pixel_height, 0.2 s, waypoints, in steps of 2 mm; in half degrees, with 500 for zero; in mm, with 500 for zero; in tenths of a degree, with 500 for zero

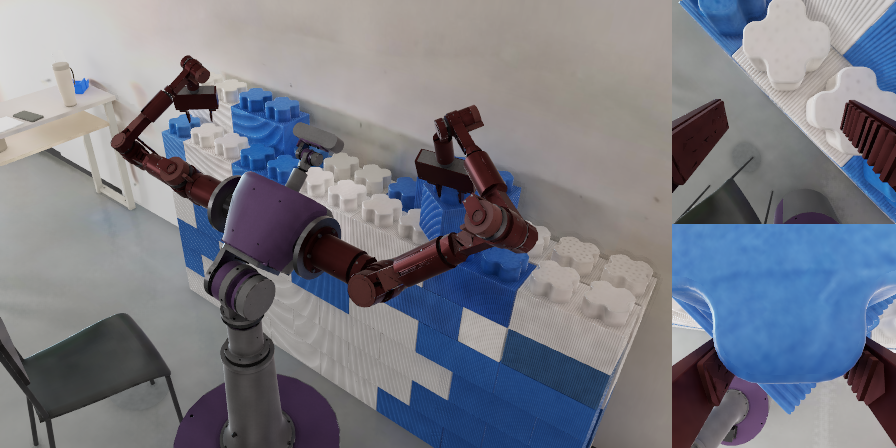R 324 874 1422, 24 88 41, 86 1 -52, 55. L -534 972 2158, -4 90 43, 100 1 9, 78. Base. Camera 2030, 0 56 83, 100 0 0

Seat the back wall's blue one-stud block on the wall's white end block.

R467203577499514500460 L201118529499500499499 B500500499
